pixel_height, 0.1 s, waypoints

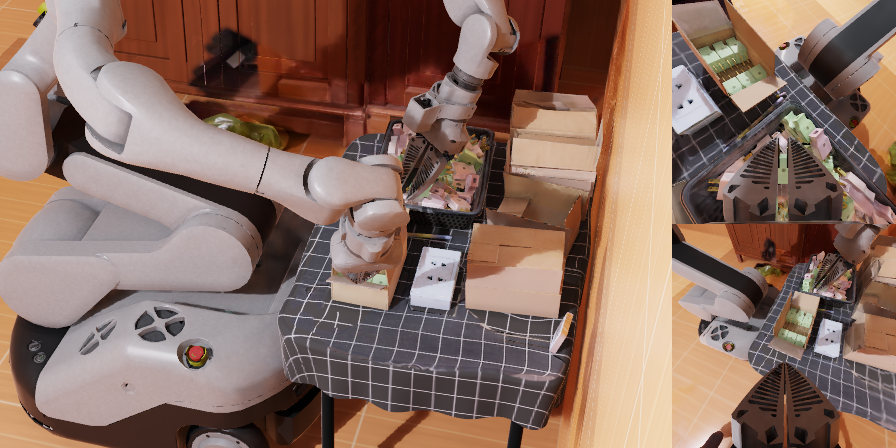R 35 1119 1270, -6 87 50, 99 0 11, 0. L 133 1208 1608, -37 92 -9, -58 -16 80, 14. Base. Camera 1262, 0 63 78, 100 0 0

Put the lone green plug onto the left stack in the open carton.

R359276142500500501500 L407184071501501499486 B499500500
